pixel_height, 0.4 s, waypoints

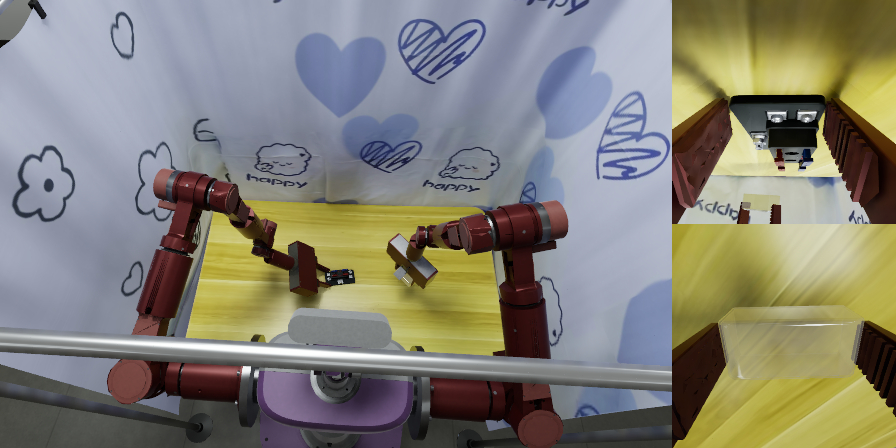R 251 1189 505, 5 100 6, -65 -1 76, 66. L -11 1252 517, 64 77 6, -10 1 100, 49. Camera 1270, 2 86 50, 100 -2 0

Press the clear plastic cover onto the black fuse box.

R395271095505480501459 L326278018500500500458
